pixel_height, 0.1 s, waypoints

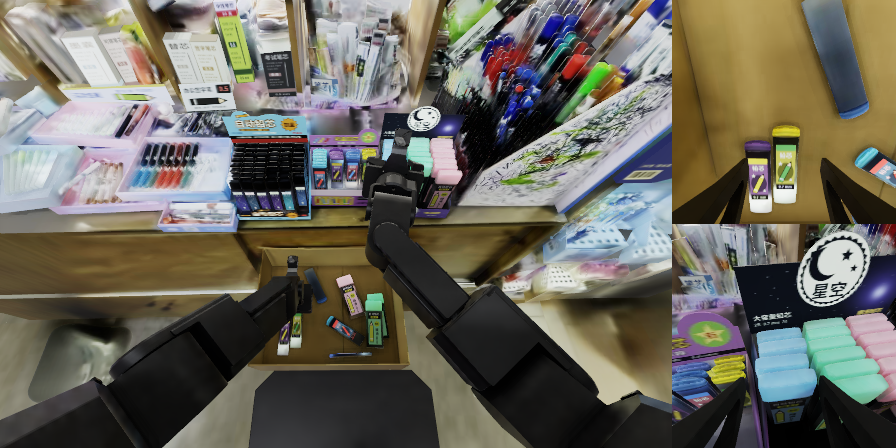R 116 459 410, 18 35 92, 98 0 -19, 57. L -112 814 220, 0 100 7, 100 0 1, 55. Base. Camera 882, 0 86 50, 100 0 0

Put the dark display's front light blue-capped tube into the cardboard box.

R393163423500500500501 L295305067500500500502 B500500500
